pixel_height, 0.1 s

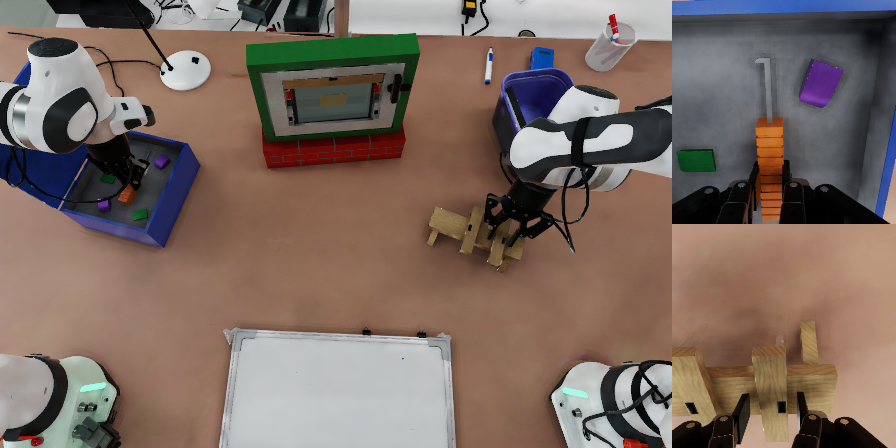R 369 860 321, -16 91 -39, 92 -1 -39, 44. L -456 839 441, -5 98 -17, 96 0 -27, 20. Camera 927, 1 93 38, 100 -1 0

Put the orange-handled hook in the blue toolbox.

R502238070500500500501 L131183088500500500480
